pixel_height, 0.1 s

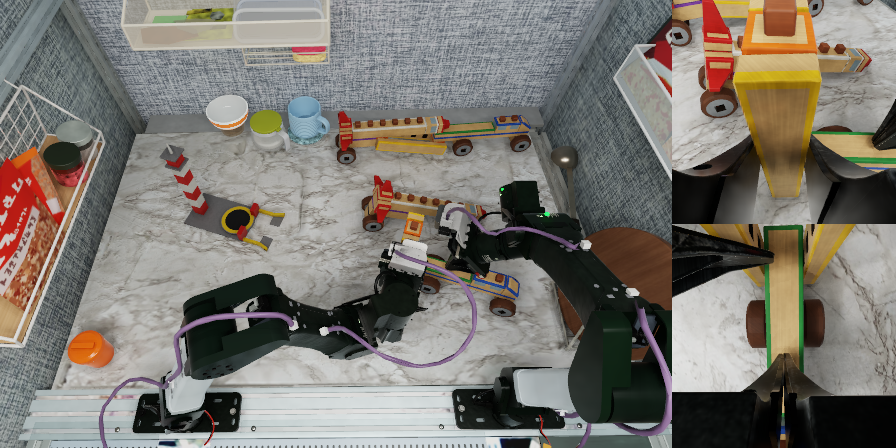R 219 766 383, -67 71 23, 33 1 94, 0. L 129 741 396, 31 7 95, 95 -1 -31, 32. Camera 859, -2 84 54, 100 2 0

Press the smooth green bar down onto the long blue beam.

R451267091497500499500 L407256111499503502468
